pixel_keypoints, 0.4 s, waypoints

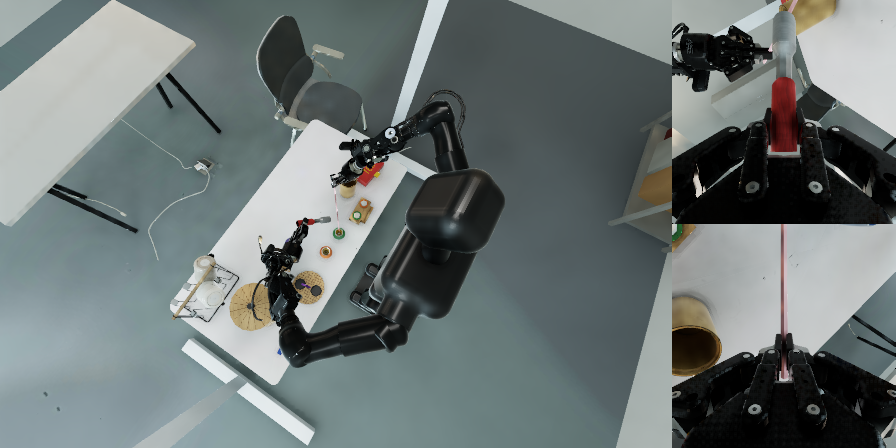R -7 -169 1168, -51 30 80, -80 17 -57, 7. L -124 -7 1063, 27 -80 54, -51 36 78, 26. Camera 1297, 0 -30 -95

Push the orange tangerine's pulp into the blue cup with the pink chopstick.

R522423527510444524507444532 L462535511471497496473492508
